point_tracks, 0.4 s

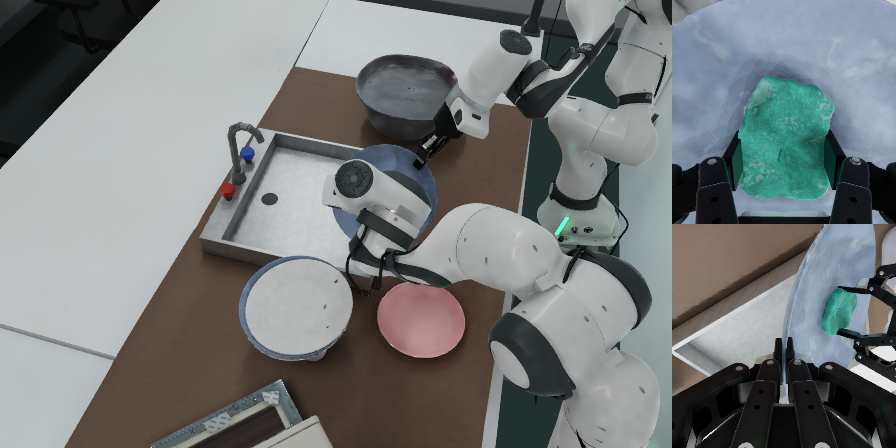R 190 -138 1324, -43 60 68, -60 37 -71, 5. L 92 -37 1345, 18 12 98, -56 -80 20, 56. Camera 1192, 0 -63 -77
0: (448.9, 125.5, 1.243)
1: (422.1, 161.6, 1.333)
2: (416.7, 164.8, 1.315)
10: (369.6, 200.0, 1.228)
11: (366.6, 195.0, 1.352)
12: (385.6, 221.4, 1.337)

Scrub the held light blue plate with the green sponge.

0: (448.5, 125.3, 1.241)
1: (421.0, 161.8, 1.329)
2: (416.6, 164.4, 1.315)
10: (390.6, 176.0, 1.227)
11: (392.2, 178.5, 1.347)
12: (401.4, 190.9, 1.340)
